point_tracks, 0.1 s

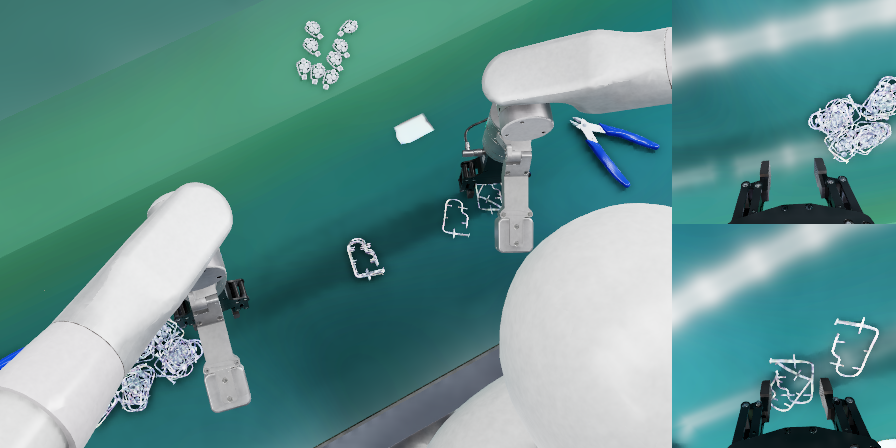R 211 -52 1310, 1 36 93, -100 8 -2, 45. L -148 110 1161, 0 37 93, -95 29 -12, 42. Camera 1221, 0 -37 -93
0: (503.0, 148.2, 1.198)
1: (513.5, 184.5, 1.311)
2: (466.3, 188.4, 1.309)
10: (202.0, 283.7, 1.050)
11: (189.8, 321.8, 1.158)
12: (239.1, 306.5, 1.165)

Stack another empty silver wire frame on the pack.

0: (502.1, 151.0, 1.204)
1: (512.6, 186.9, 1.317)
2: (466.3, 191.0, 1.316)
10: (202.1, 283.7, 1.050)
11: (189.5, 321.8, 1.158)
12: (239.5, 306.3, 1.165)
